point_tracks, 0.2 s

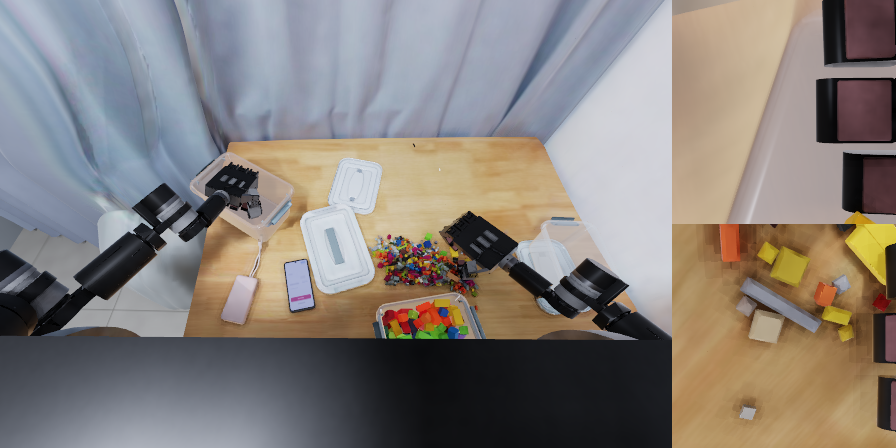R 405 101 953, -70 32 64, 26 -72 64, 51, tips -24 91 162, -21 139 166, -32 166 147, -30 183 119. L -300 -52 1001, 69 24 68, 58 39 -72, 18, tips -19 -99 156, -32 -128 146, -40 -133 111, -40 -151 85. Base. Camera 904, 0 -50 -86
0: (498.2, 244.7, 0.876)
1: (459.8, 263.5, 0.930)
2: (459.4, 246.5, 0.976)
3: (-0.024, 0.091, 0.162)
4: (-0.021, 0.139, 0.166)
5: (-0.032, 0.166, 0.147)
6: (-0.030, 0.183, 0.119)
10: (214.7, 198.6, 0.919)
11: (250.8, 210.9, 0.987)
12: (246.7, 207.1, 1.014)
13: (-0.019, -0.099, 0.156)
14: (-0.032, -0.128, 0.146)
15: (-0.040, -0.133, 0.111)
16: (-0.040, -0.151, 0.085)
base: (0.000, 0.000, 0.000)

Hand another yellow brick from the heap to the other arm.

0: (495.9, 243.2, 0.879)
1: (457.6, 262.1, 0.933)
2: (457.4, 245.3, 0.978)
5: (-0.032, 0.165, 0.146)
6: (-0.030, 0.184, 0.119)
10: (216.3, 201.2, 0.931)
11: (251.8, 213.2, 0.999)
12: (247.9, 209.4, 1.026)
13: (-0.020, -0.099, 0.157)
14: (-0.033, -0.128, 0.146)
15: (-0.040, -0.134, 0.111)
